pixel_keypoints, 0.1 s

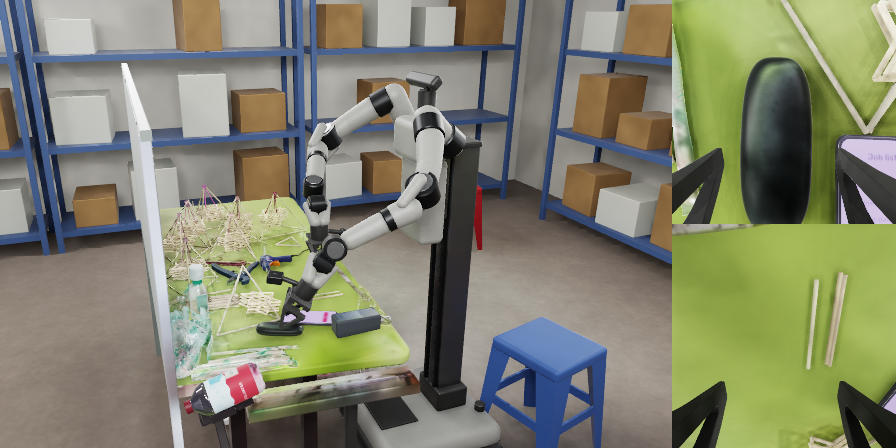R -50 126 1854, 1 94 34, 26 33 -91, 72. L -141 260 1627, -55 77 31, 4 -34 94, 72. Camera 849, 0 -94 -34

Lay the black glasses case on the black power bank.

R484507500481551502488570498 L472594500451630503446656498
